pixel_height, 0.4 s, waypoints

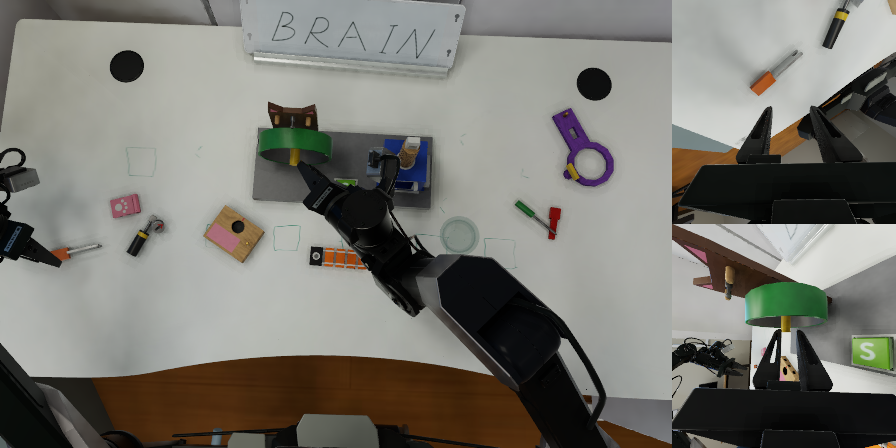R -41 863 230, -57 38 73, 52 85 -4, 23. L -441 879 98, 42 85 -32, 85 -49 -19, 54. Camera 951, 0 99 17, 100 0 0

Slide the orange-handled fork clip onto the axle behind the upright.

R309171088 L039257070535529475501
